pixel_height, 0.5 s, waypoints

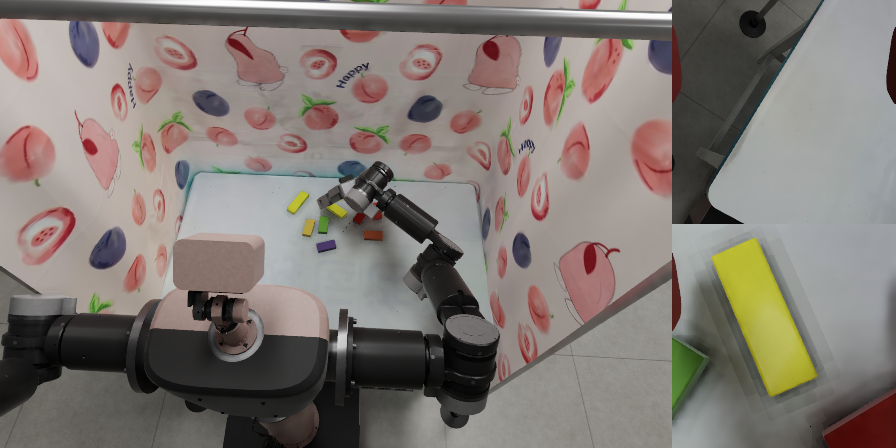R 3 1178 838, -26 86 43, 90 6 43, 106. L -626 869 508, 8 82 57, 83 -38 42, 104. Camera 1231, 0 85 53, 100 0 0

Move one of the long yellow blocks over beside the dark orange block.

R333193053508492497501 L069236362500500500502
